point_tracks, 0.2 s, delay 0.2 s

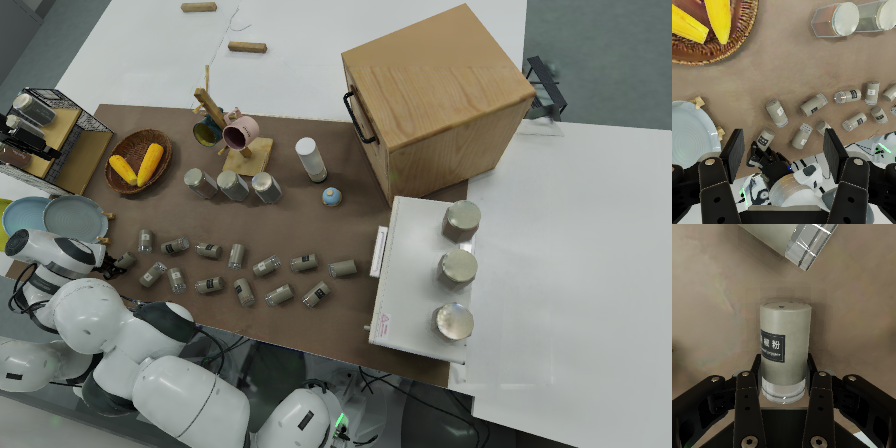R -744 147 1081, 7 30 95, 69 68 -27, 40. L -779 -186 869, 49 42 76, 83 5 -56, 67. Camera 936, -17 -35 -92
0: (90.7, 260.1, 0.967)
1: (114.5, 260.7, 1.089)
2: (123.3, 273.2, 1.073)
10: (-4.1, 128.0, 0.777)
11: (58.5, 155.2, 0.844)
12: (48.1, 157.5, 0.893)

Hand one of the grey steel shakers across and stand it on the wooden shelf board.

0: (66.2, 253.4, 0.880)
1: (96.8, 259.2, 0.997)
2: (100.9, 263.2, 0.993)
10: (2.0, 139.8, 0.804)
11: (57.3, 163.4, 0.838)
12: (58.4, 168.5, 0.905)
